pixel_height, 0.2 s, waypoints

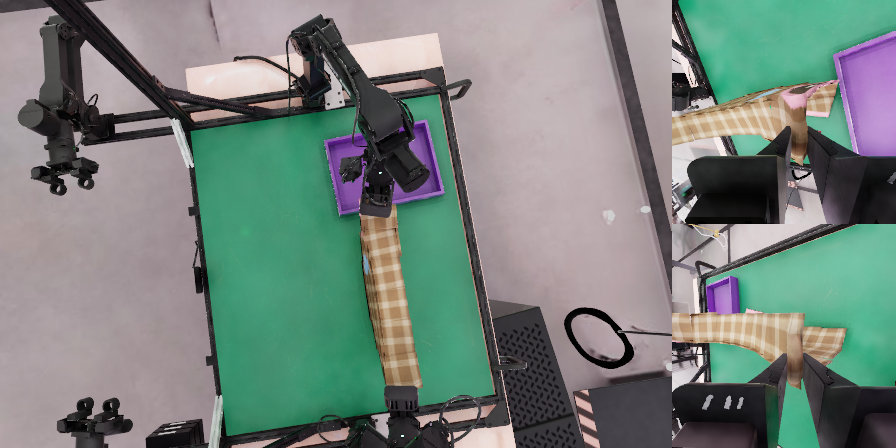R 127 947 -240, 15 82 56, 13 54 -83, 12. L 72 946 170, -6 89 -45, 11 45 89, 12. Camera 1214, -1 99 12, 100 1 0

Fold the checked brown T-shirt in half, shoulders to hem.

R397394260500501501488 L369201261503500500488
